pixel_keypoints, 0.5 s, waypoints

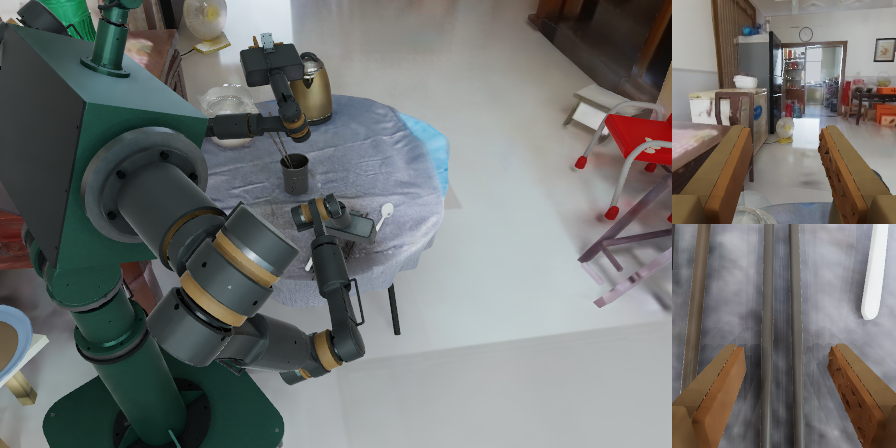R 44 34 1280, 18 26 95, 94 25 -24, 36. L -191 -477 1252, -31 -79 53, 95 -22 23, 29. Camera 926, 0 -73 -69

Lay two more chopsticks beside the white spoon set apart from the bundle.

R509504504506517505527526503
